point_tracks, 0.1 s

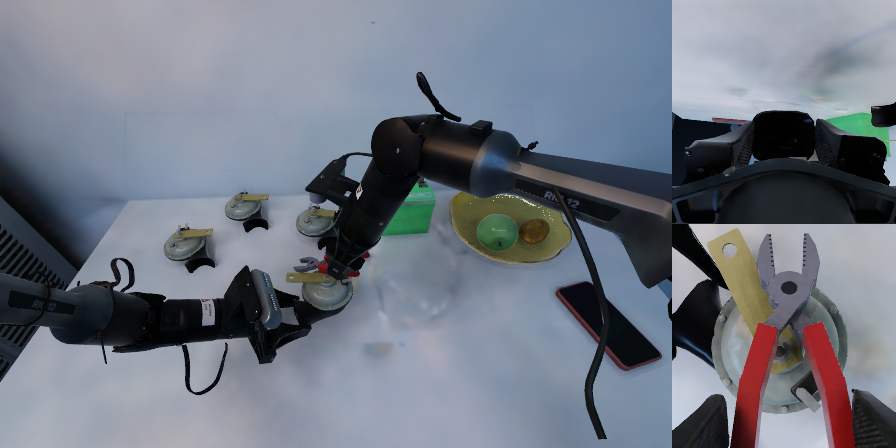R 10 54 491, -29 63 72, 42 -59 69, 47. L -64 151 521, 81 13 57, -39 -60 70, 53. Camera 548, -4 -70 -72
0: (371.2, 207.0, 0.404)
1: (333.2, 273.4, 0.468)
2: (350.7, 244.8, 0.513)
10: (223.5, 318.2, 0.452)
11: (290.7, 298.7, 0.546)
12: (304.2, 334.3, 0.495)

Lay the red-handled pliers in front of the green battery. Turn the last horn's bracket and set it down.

0: (360.4, 212.7, 0.396)
1: (324.3, 280.2, 0.459)
2: (340.7, 251.0, 0.504)
10: (219.2, 316.3, 0.455)
11: (289.7, 305.3, 0.536)
12: (295.8, 320.3, 0.514)
